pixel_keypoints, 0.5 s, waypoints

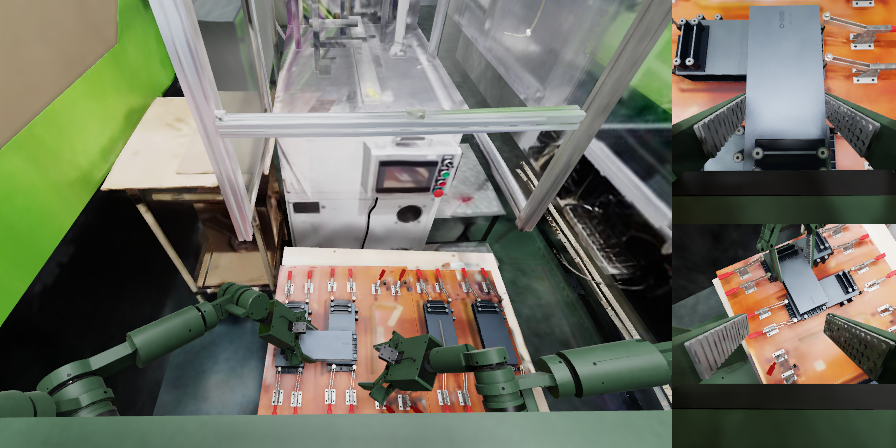R 80 341 764, -45 41 80, 44 -68 59, 84. L -65 355 934, 50 58 65, -1 75 -66, 81. Base. Camera 984, 0 -66 -75

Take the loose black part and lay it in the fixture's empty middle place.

R564710500524748497542682502 L453657492477695506478664478 B500500500
